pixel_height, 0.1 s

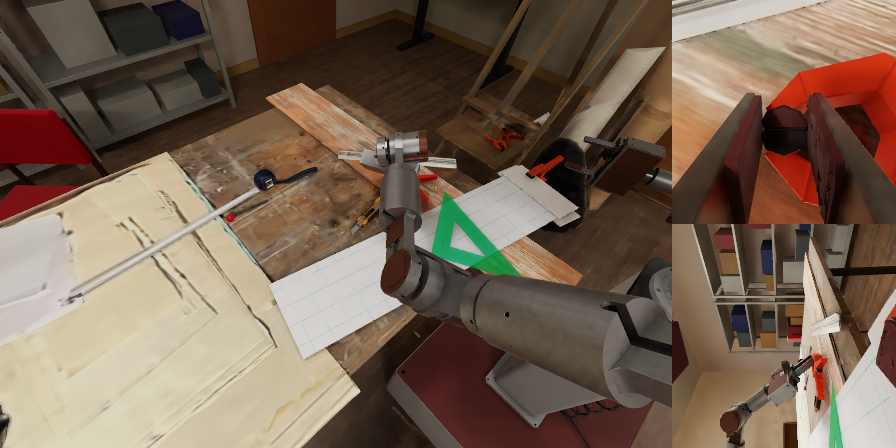R 702 595 716, -84 0 55, 0 100 0, 84. L 181 680 721, 26 77 59, 91 1 -42, 18. Camera 725, 0 79 61, 100 0 0

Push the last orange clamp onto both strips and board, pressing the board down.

R579153130500500500501 L394173045500500500482
